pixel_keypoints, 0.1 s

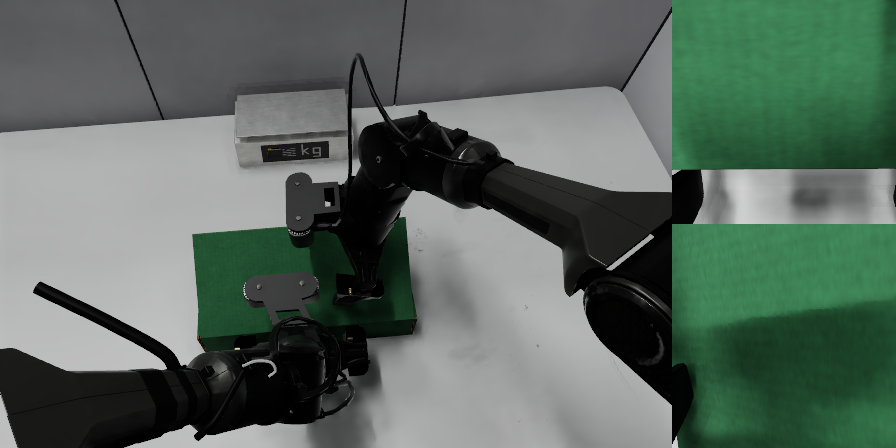R 5 46 676, -29 55 78, -6 -83 56, 100. L -40 154 674, -4 10 99, 100 -7 5, 99. Camera 677, 0 -55 -84

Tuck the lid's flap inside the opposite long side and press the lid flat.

R535489497508643485500524493 L465707500517679500418691500
